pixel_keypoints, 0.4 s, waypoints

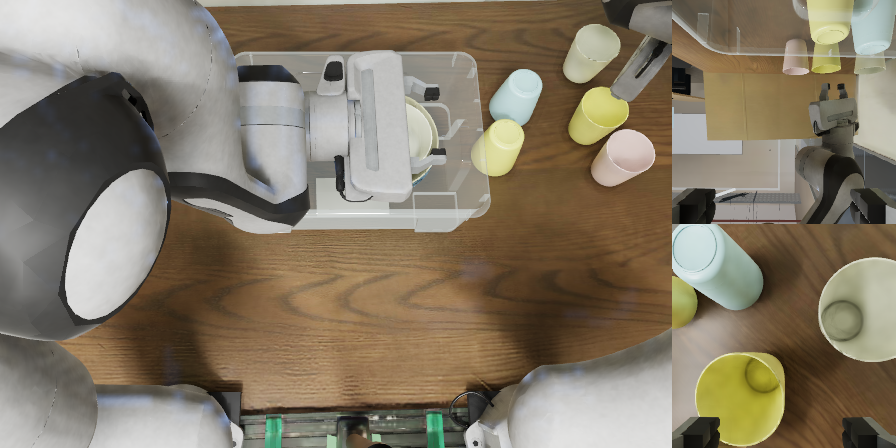R 466 -236 889, -8 41 91, 61 -70 37, 68. L 124 -127 716, 100 -3 3, -3 -95 32, 77. Camera 891, 1 -32 -95

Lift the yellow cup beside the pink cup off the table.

R838200508784296515797268499 L503354500593299501600405499
